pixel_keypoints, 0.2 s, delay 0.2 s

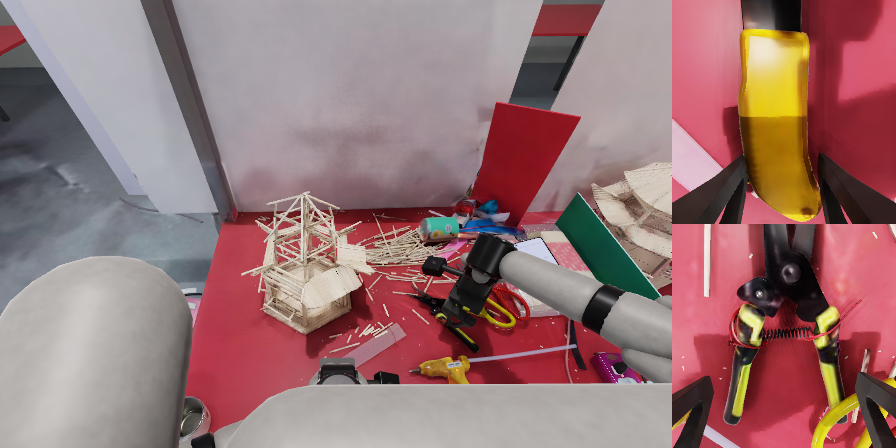R 283 192 751, -1 70 72, 59 -58 57, 90. L 2 346 643, 0 69 72, 1 72 -69, 43. Base. Camera 720, 0 -70 -72

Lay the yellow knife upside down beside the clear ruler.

R641581503614655502633599506 L502734500501801491501735508 B500500500
